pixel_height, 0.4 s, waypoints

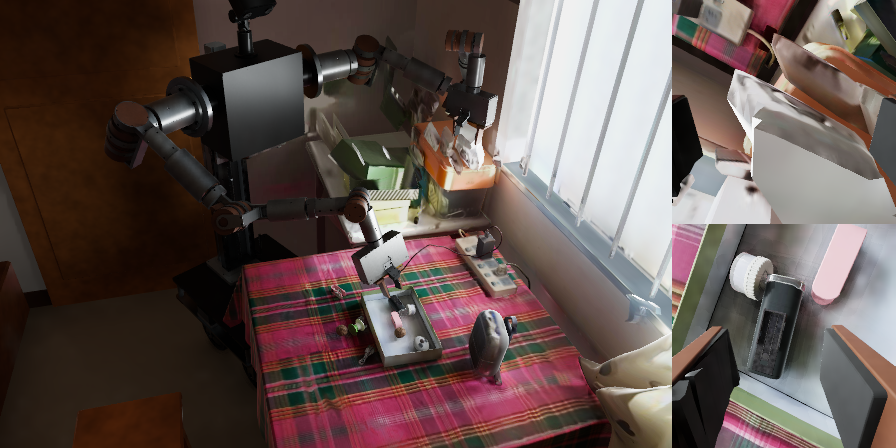R 154 1043 1211, 33 93 -17, -79 17 -59, 37. L 400 773 1608, 2 100 1, -69 0 72, 72. Camera 1117, 0 56 83, 100 0 0

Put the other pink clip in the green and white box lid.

R340278063509494531498 L467136344
